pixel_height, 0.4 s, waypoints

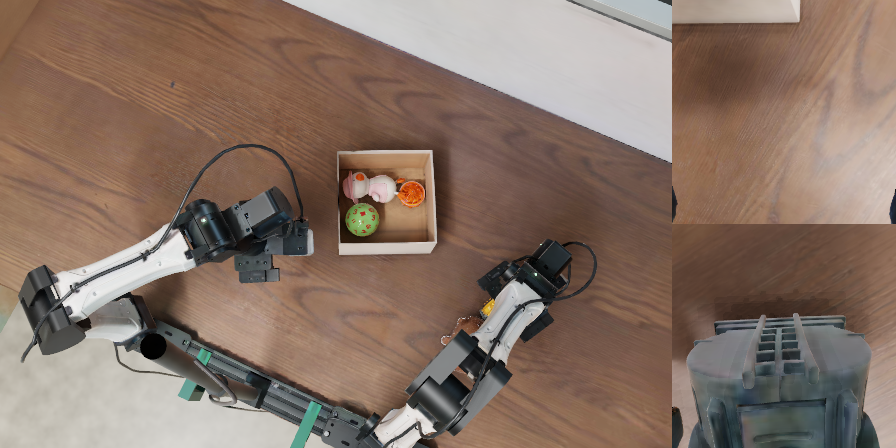R 333 1387 194, 13 99 1, 57 -7 -82, 91. L -111 1234 281, 29 94 15, 4 14 -99, 90. Camera 1428, 0 97 25, 100 0 0

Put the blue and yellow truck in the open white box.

R508309032499498502482 L272243194500500500501
